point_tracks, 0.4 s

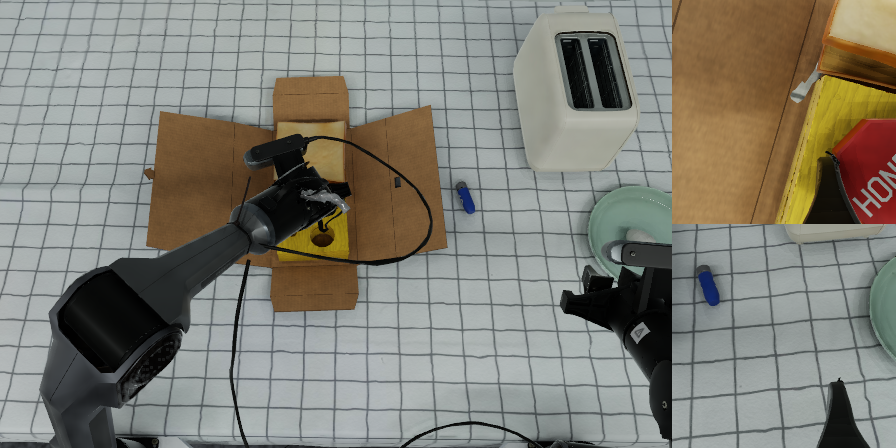R 328 65 695, 7 -37 93, 100 9 -4, 36. L -57 -27 882, -9 4 100, 95 -31 10, 43. Camera 857, 0 -39 -92
0: (650.4, 331.3, 0.584)
1: (584.0, 275.4, 0.697)
2: (630.8, 279.5, 0.694)
10: (301.5, 200.6, 0.762)
11: (318.6, 200.5, 0.885)
12: (279.3, 213.0, 0.879)

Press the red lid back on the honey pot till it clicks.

0: (650.3, 331.3, 0.584)
1: (583.6, 275.3, 0.697)
2: (630.9, 279.5, 0.694)
10: (304.3, 194.5, 0.762)
11: (305.7, 202.4, 0.882)
12: (293.2, 206.3, 0.879)
